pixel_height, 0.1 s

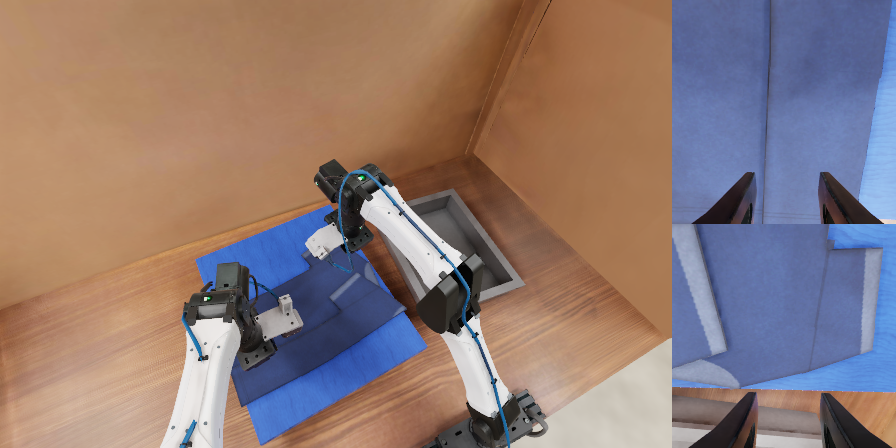R 19 710 475, -11 99 13, -61 -17 77, 31. L -148 741 240, 16 98 10, 50 1 -87, 32. Camera 905, 0 80 60, 100 0 0

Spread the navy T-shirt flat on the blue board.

R333242180507496505501 L274355162507499484501
